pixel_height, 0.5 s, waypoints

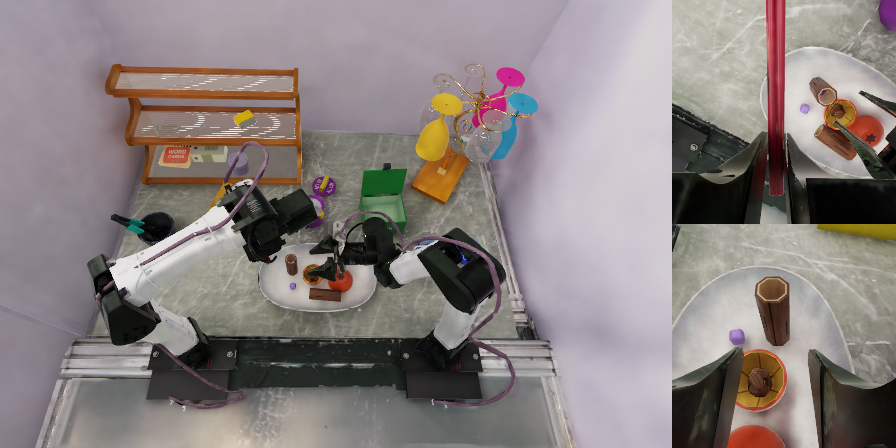R -19 896 384, -98 18 4, 4 3 100, 51. L -130 749 349, -26 86 44, 85 -1 52, 11. Camera 976, 4 87 48, 100 -5 0

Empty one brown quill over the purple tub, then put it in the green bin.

R310260085503496502501 L259244230503499503489
